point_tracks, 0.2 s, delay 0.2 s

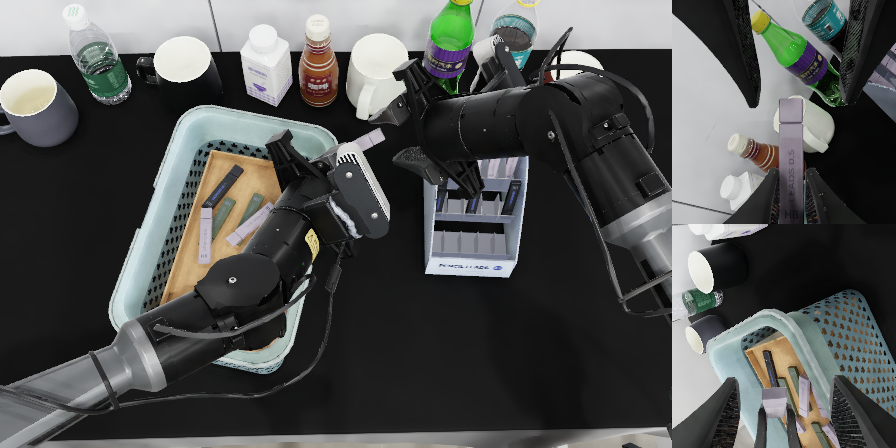R 62 -91 674, -54 -5 84, 50 78 36, 45. L 6 -68 682, 35 -60 72, 49 77 41, 13. Camera 856, 1 -41 -91
0: (478.8, 126.9, 0.573)
1: (380.5, 109.7, 0.663)
2: (409.9, 161.8, 0.686)
10: (296.1, 228.7, 0.596)
11: (349.1, 171.8, 0.688)
12: (334.0, 146.6, 0.675)

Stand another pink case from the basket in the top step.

0: (470.4, 133.1, 0.571)
1: (372.7, 113.2, 0.660)
2: (402.2, 165.6, 0.684)
10: (297.3, 230.9, 0.595)
11: (350.1, 171.6, 0.686)
12: (337.7, 150.4, 0.675)
